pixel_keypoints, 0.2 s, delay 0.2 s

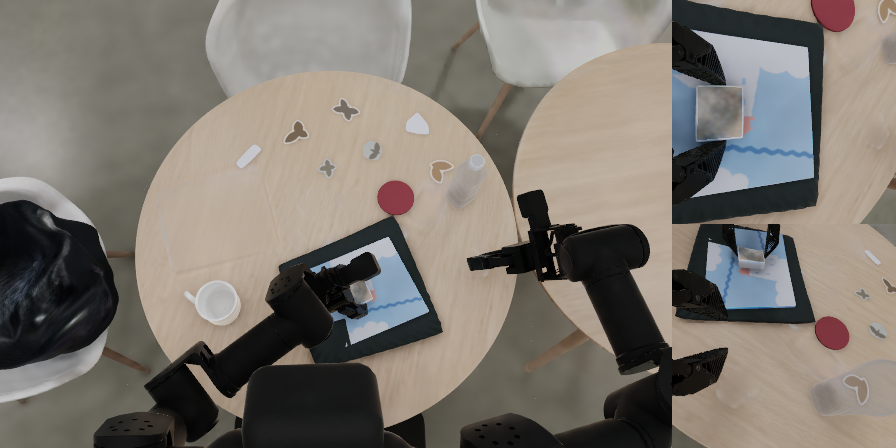R 308 80 1321, -49 11 87, 85 -18 50, 35. L 51 159 1402, 40 13 91, 39 87 -30, 63. Camera 1427, -1 -32 -95

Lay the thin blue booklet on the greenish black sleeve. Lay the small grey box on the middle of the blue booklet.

R680549500629558499649550501 L501599506525614510518590501
